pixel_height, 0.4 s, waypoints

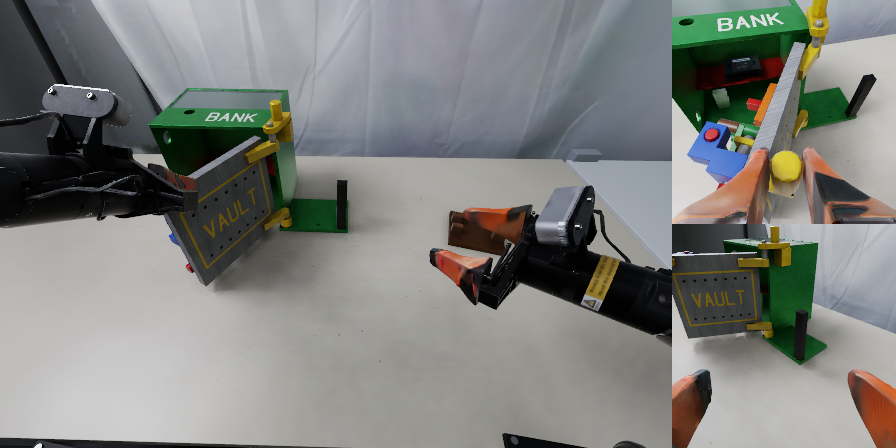R 163 288 273, -70 23 67, 69 2 72, 99. L -208 237 318, 25 56 79, 95 -1 -30, 20. Camera 481, 0 70 72, 100 0 0

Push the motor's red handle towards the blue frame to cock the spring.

R461235194500500500501 L147139241499468501494
